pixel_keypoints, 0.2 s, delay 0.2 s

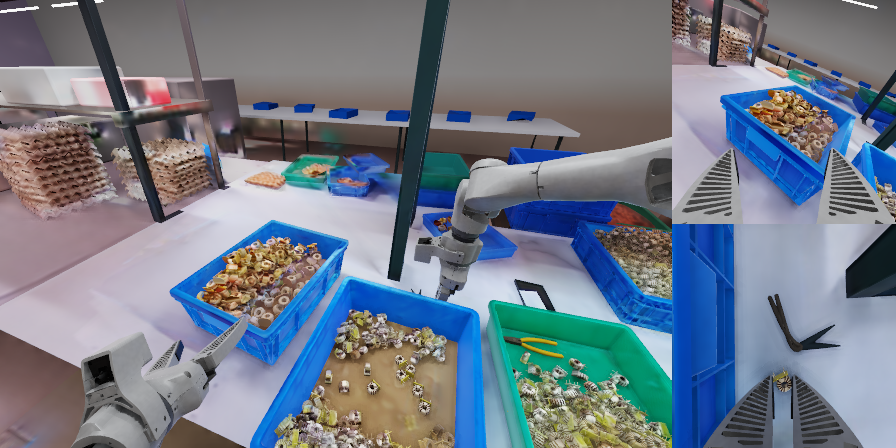R 276 230 742, -6 85 52, 38 -47 80, 24. L -232 206 503, 0 -13 99, 94 -34 -5, 119. Base. Camera 594, 0 -87 -50

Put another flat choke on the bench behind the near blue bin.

R612576502598636497601615507 L337734500 B500500500
